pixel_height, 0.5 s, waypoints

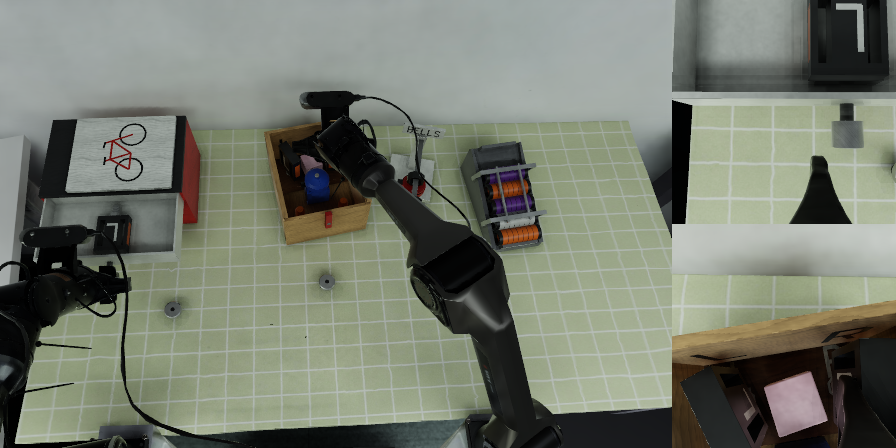R 23 806 529, -4 85 52, 100 1 7, 18. L -342 769 248, -3 90 43, 100 0 7, 45. Camera 909, 4 91 42, 100 -4 0

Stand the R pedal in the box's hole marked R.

R331149094499500499486 L098280140500500500499
